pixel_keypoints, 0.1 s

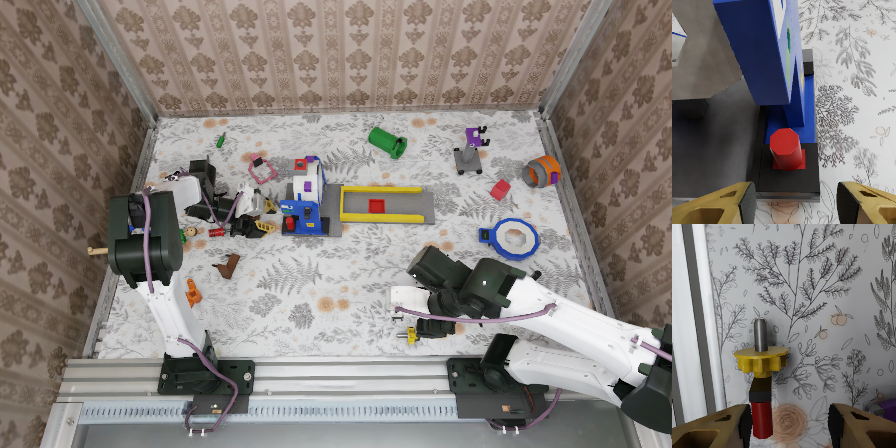R 170 187 855, -25 40 88, 6 -90 43, 36. L -157 -11 1022, 88 18 44, 0 92 -39, 38. Camera 948, -3 -49 -87

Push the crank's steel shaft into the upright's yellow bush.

R617626507594675501592630508 L386479500435512499436475501
